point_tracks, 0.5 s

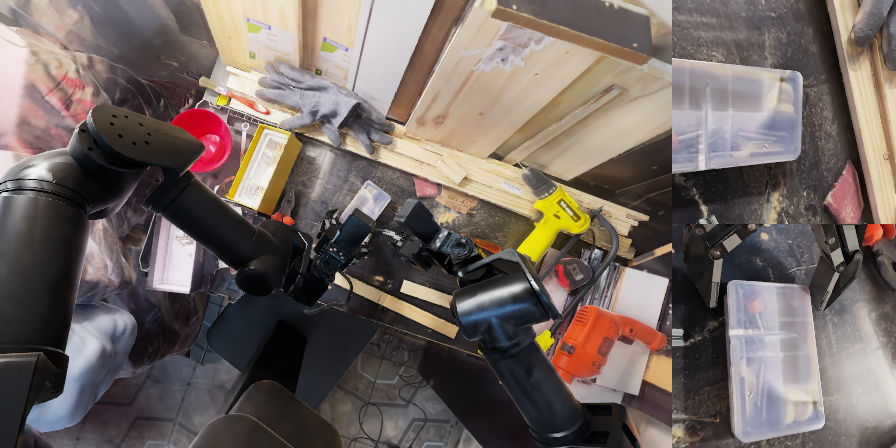R 124 27 691, -49 -17 85, 60 -78 19, 0. L 37 3 707, 35 -47 81, 80 60 0, 85. Camera 718, 1 -1 -100
0: (431.5, 249.0, 0.589)
1: (388.6, 239.6, 0.689)
2: (393.6, 232.6, 0.693)
10: (333.4, 254.3, 0.610)
11: (370.4, 239.1, 0.707)
12: (333.9, 211.8, 0.707)

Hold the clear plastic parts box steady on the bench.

0: (431.6, 249.0, 0.589)
1: (388.6, 239.6, 0.689)
2: (393.6, 232.6, 0.693)
10: (332.6, 254.4, 0.609)
11: (368.2, 238.2, 0.706)
12: (335.5, 213.5, 0.707)
